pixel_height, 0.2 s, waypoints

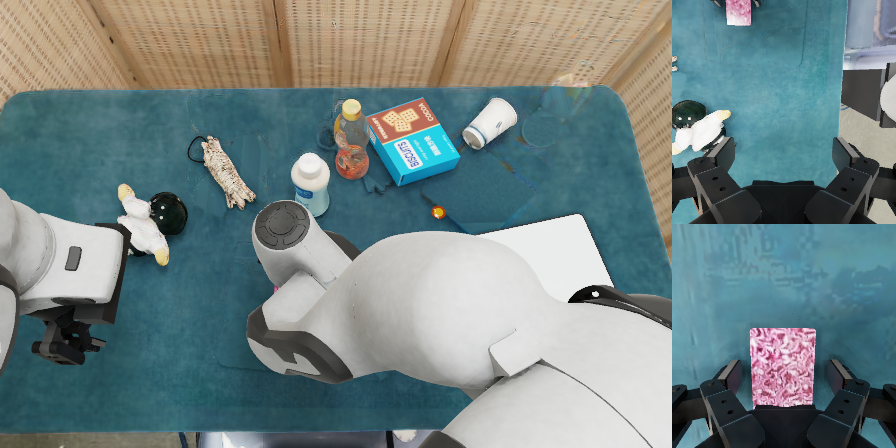R -55 857 201, 1 100 0, -2 0 -100, 76. L -274 563 109, 0 100 -2, -2 -2 -100, 85. Camera 867, 1 93 36, 100 -2 0

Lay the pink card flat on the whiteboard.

R300288010499500500488
